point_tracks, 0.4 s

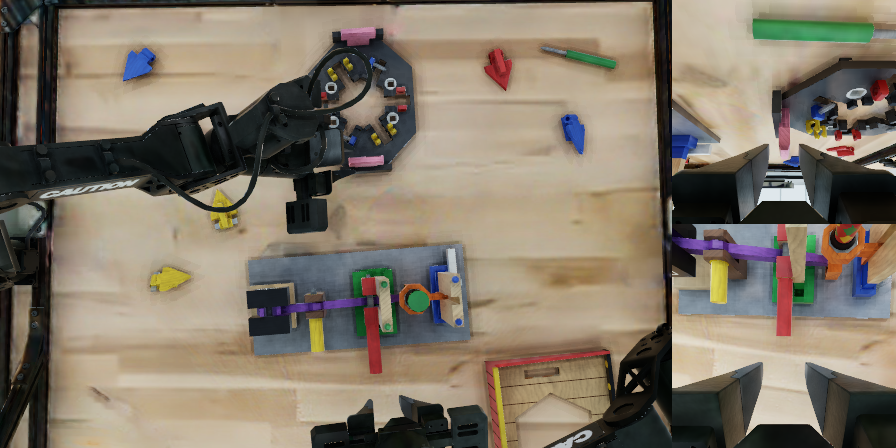R 60 212 737, -11 -26 96, 99 -11 8, 33. L 12 -82 813, 73 0 69, -5 -100 6, 25. Camera 870, -3 -5 -100
0: (409.6, 469.7, 0.622)
1: (364.8, 407.7, 0.735)
2: (409.0, 401.9, 0.739)
10: (271.6, 153.4, 0.731)
11: (344.4, 143.4, 0.815)
12: (346.3, 178.0, 0.812)

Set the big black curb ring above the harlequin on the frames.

0: (412.8, 470.5, 0.619)
1: (366.5, 408.6, 0.731)
2: (411.4, 402.5, 0.736)
10: (276.5, 155.1, 0.737)
11: (348.7, 144.0, 0.820)
12: (350.7, 179.0, 0.817)
